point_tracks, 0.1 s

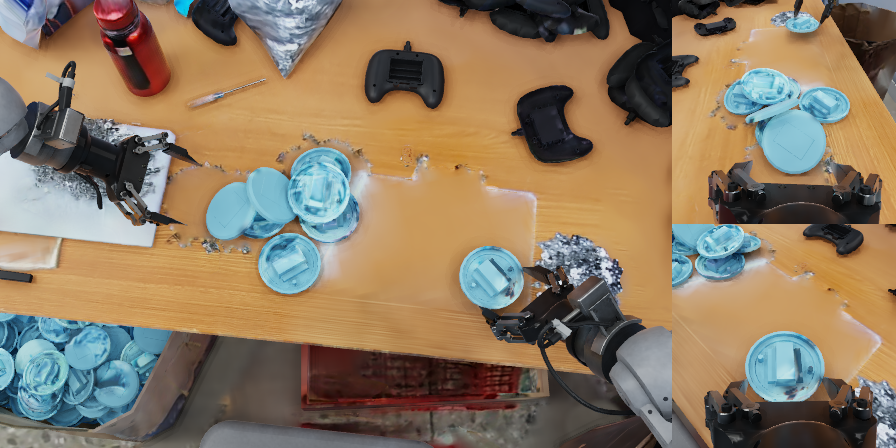R 231 90 1136, -40 -23 89, 77 -61 19, 82. L -206 -42 1151, 72 30 62, -19 95 -25, 87. Camera 1142, 0 -31 -95
0: (557.7, 317.2, 1.029)
1: (475.1, 311.8, 1.126)
2: (528.8, 266.0, 1.145)
10: (113.9, 164.2, 1.077)
11: (181.1, 230.2, 1.138)
12: (198.6, 158.7, 1.164)

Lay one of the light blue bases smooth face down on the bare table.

0: (557.9, 316.9, 1.029)
1: (476.9, 310.3, 1.126)
2: (527.1, 267.3, 1.145)
10: (112.1, 163.5, 1.083)
11: (178.7, 231.2, 1.140)
12: (196.4, 160.5, 1.172)
